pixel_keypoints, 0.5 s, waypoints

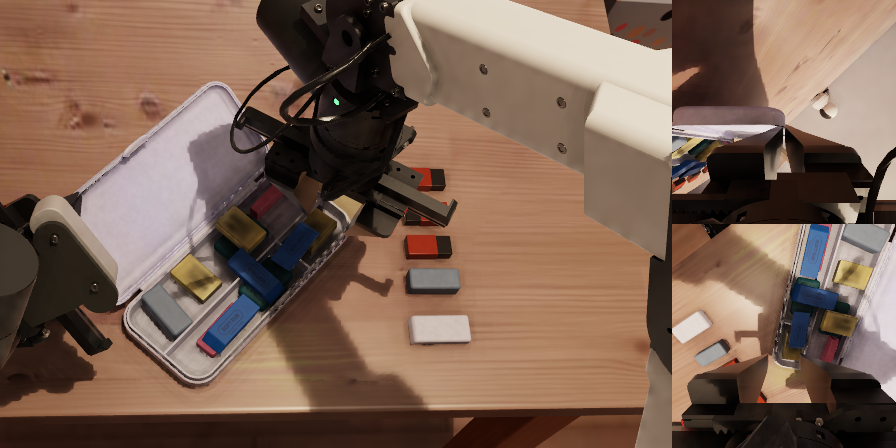R -5 -6 722, -14 46 88, -89 -45 9, 34. L -204 -15 682, 16 -54 83, -50 -77 -40, 2. Camera 696, 15 -46 -88

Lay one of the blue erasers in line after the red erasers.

R466426506473562503425514506 L159615500227458501241484499
